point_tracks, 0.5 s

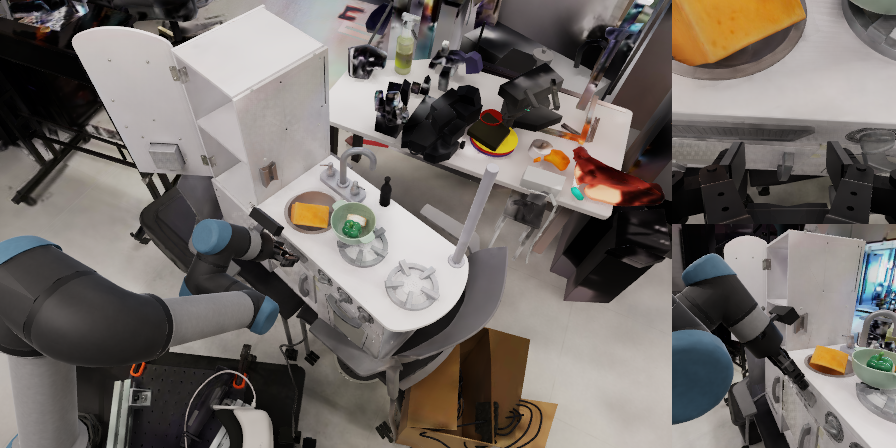R -129 73 1205, 48 17 86, 71 51 -49, 55. Camera 1304, -1 -58 -81
0: (258.6, 246.0, 1.101)
1: (277.8, 244.3, 1.223)
2: (296.5, 259.6, 1.187)

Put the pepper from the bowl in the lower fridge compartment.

0: (259.0, 236.6, 0.970)
1: (274.9, 242.8, 1.093)
2: (299.3, 254.7, 1.058)
